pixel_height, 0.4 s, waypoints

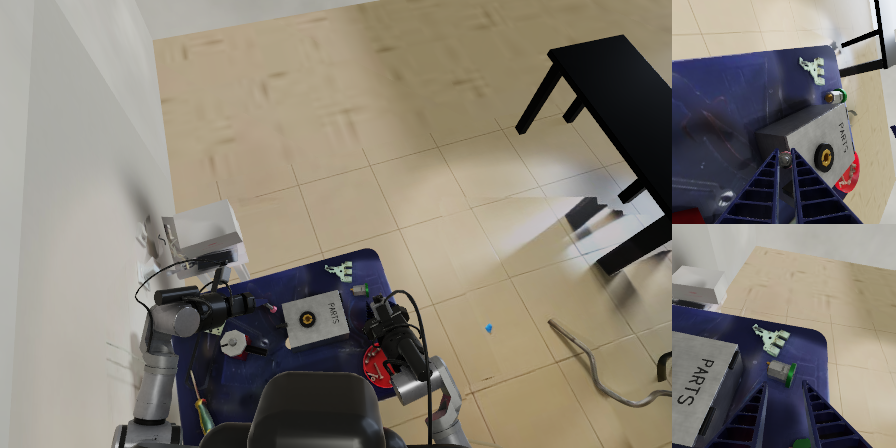R 118 1117 340, -33 48 81, 89 -13 44, 34. L -190 1137 344, 61 68 41, 75 -66 -3, 13. Camera 1272, 1 89 46, 100 -1 0

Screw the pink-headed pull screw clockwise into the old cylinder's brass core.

R348307189521457487499 L269303165477499454487
